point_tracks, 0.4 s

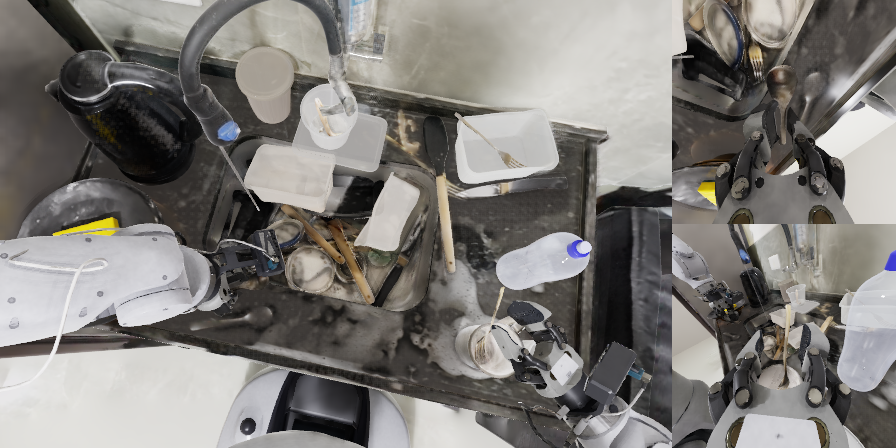R 250 136 573, -65 -75 14, 73 -55 41, 50. L -177 112 683, 14 22 97, 34 91 -25, 9. Camera 859, 0 -26 -96
0: (568.2, 384.4, 0.556)
1: (494.5, 333.8, 0.559)
2: (521.2, 302.4, 0.587)
10: (200.8, 283.7, 0.567)
11: (236.0, 296.6, 0.679)
12: (231.4, 280.6, 0.687)

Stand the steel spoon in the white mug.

0: (580.7, 392.4, 0.549)
1: (506.8, 339.2, 0.552)
2: (533.7, 308.2, 0.580)
10: (216.4, 288.0, 0.540)
11: (257.5, 295.8, 0.651)
12: (254.7, 284.1, 0.656)
